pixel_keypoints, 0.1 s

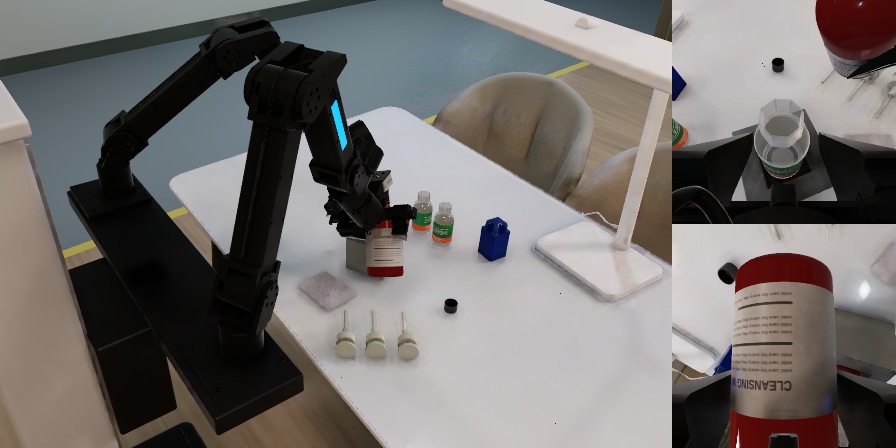R 99 24 1224, 46 47 75, -86 4 51, 63. L 84 -1 1334, 51 85 -11, -75 38 -54, 58. Camera 871, 0 -82 -57

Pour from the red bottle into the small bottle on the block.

R527452513570502513537511503 L511426500526511499554488501
